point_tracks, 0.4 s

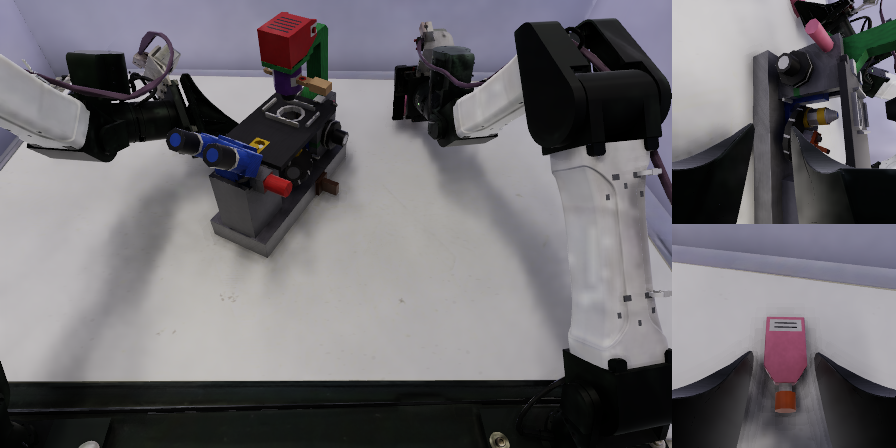R 158 -259 817, -15 -57 81, 99 -11 10, 62. L -171 -151 648, 76 -25 60, 54 -27 -80, 37. Camera 483, 3 -65 -76
0: (431.0, 120.8, 0.720)
1: (392.3, 102.1, 0.812)
2: (429.9, 99.0, 0.821)
10: (158.8, 142.8, 0.576)
11: (239.0, 125.3, 0.625)
12: (227.8, 141.1, 0.671)

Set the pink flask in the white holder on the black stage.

0: (430.8, 122.9, 0.723)
1: (392.3, 104.6, 0.817)
2: (430.1, 101.9, 0.825)
10: (158.8, 142.8, 0.576)
11: (239.1, 125.1, 0.625)
12: (227.8, 141.1, 0.671)
